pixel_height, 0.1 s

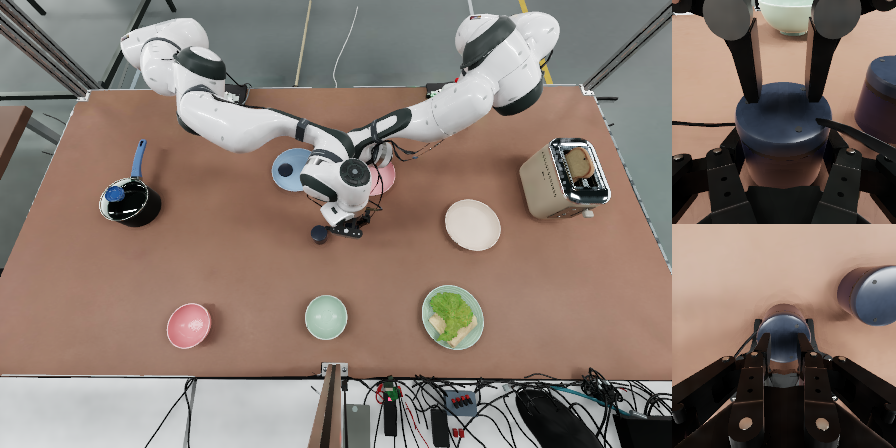R 32 860 303, -1 100 0, -98 -1 19, 28. L 31 919 302, -17 37 -92, -98 0 18, 60. Camera 940, -1 94 33, 100 1 0

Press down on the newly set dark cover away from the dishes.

R348226061501500499499 L348230021500500500485
